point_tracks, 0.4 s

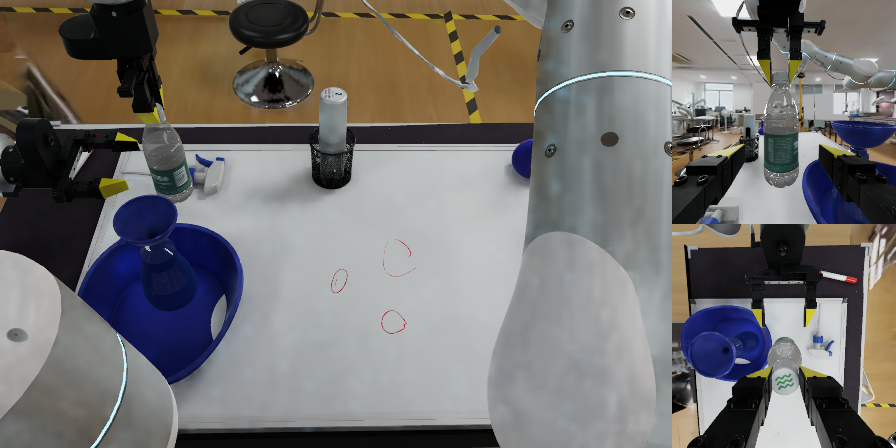R -272 -162 819, -2 65 76, -2 -76 65, 30. L -336 -100 891, 100 -1 2, 2 76 -64, 86. Camera 813, 2 -64 -76
0: (129.2, 39.7, 0.729)
1: (147.5, 124.6, 0.803)
2: (154.2, 103.1, 0.836)
10: (49.0, 161.6, 0.888)
11: (117.5, 185.1, 0.857)
12: (132.2, 139.0, 0.925)

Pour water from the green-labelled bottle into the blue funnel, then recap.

0: (128.8, 39.1, 0.728)
1: (149.1, 117.4, 0.812)
2: (151.7, 108.9, 0.825)
10: (58.2, 161.1, 0.888)
11: (127.6, 182.8, 0.859)
12: (140.6, 140.2, 0.923)
